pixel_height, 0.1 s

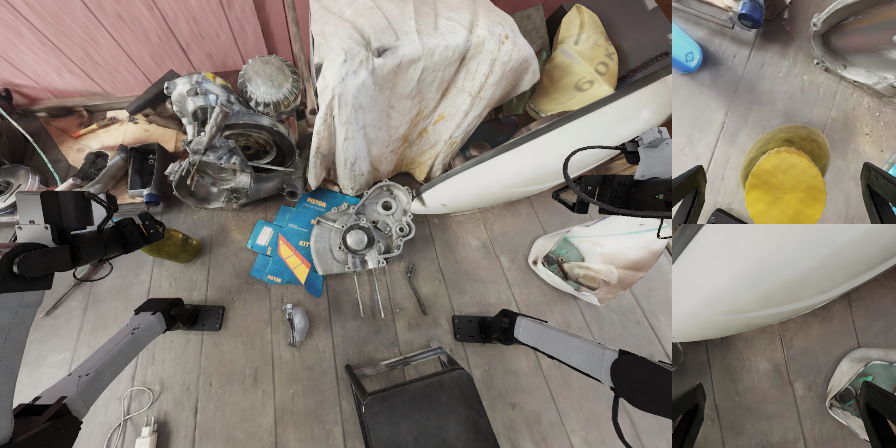R 499 400 204, 4 88 47, 100 -1 -6, 98. L -474 503 155, -22 87 43, 89 0 45, 98. Camera 704, 0 94 34, 100 0 0

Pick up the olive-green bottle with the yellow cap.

R585196304 L139235201500500500496
